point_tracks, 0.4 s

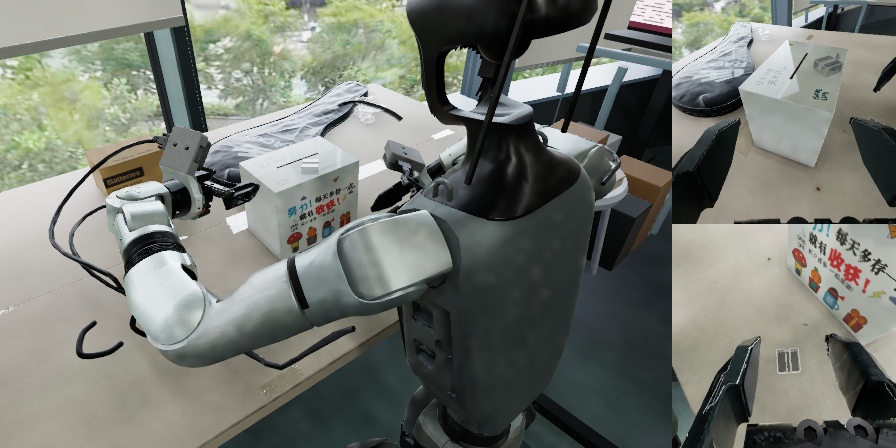R 71 -14 757, -79 53 31, -5 -56 82, 49. L -156 -65 688, 49 -29 82, 86 29 -41, 81. Camera 537, 0 -80 -60
0: (442.6, 174.4, 0.720)
1: (382.3, 227.6, 0.729)
2: (376.8, 204.6, 0.785)
10: (167.6, 201.0, 0.589)
11: (258.3, 189.5, 0.667)
12: (205.8, 172.0, 0.708)

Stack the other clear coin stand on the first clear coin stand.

0: (444.3, 195.9, 0.742)
1: (386.3, 248.1, 0.749)
2: (378.8, 222.5, 0.805)
10: (167.6, 201.0, 0.589)
11: (258.5, 189.6, 0.667)
12: (205.9, 172.1, 0.708)
